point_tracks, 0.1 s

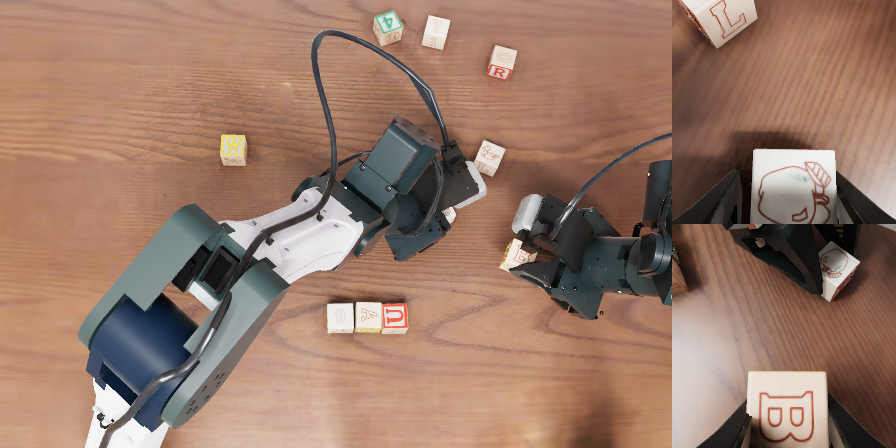R 213 41 851, -60 0 80, 42 -86 31, 29. L 121 -14 933, 55 1 84, 42 86 -29, 39. Camera 894, 2 -32 -95
0: (621.5, 265.7, 0.755)
1: (518.0, 279.8, 0.844)
2: (532.7, 242.0, 0.859)
10: (385.8, 209.5, 0.833)
11: (444.6, 233.0, 0.925)
12: (423.0, 192.1, 0.942)

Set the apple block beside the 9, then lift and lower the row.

0: (617.1, 268.8, 0.754)
1: (516.8, 275.4, 0.846)
2: (525.3, 252.9, 0.854)
10: (387.3, 210.9, 0.833)
11: (441.9, 225.0, 0.928)
12: (431.7, 205.2, 0.937)
